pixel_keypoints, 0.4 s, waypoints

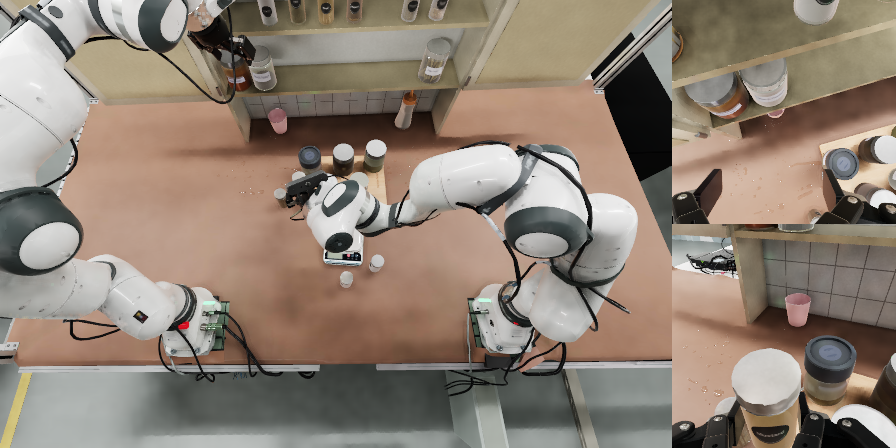R -119 -132 959, -37 -52 77, 90 -40 16, 43. L -269 -440 769, 11 -1 99, 96 25 -10, 84. Camera 1048, -1 -36 -93

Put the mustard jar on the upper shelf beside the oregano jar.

R498412398481394414493387409 L343233504389290500353275505
